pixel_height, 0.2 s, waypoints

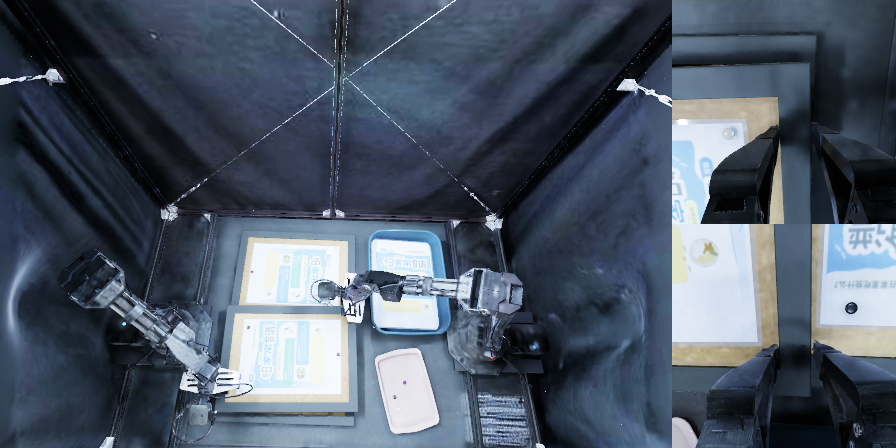R 56 1183 290, -30 95 -9, 0 10 100, 26. L -292 1176 56, 4 97 -25, -100 4 0, 26. Camera 1238, 3 90 44, 100 -3 0

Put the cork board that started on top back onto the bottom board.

R342322056501501501474 L217412062499499499474
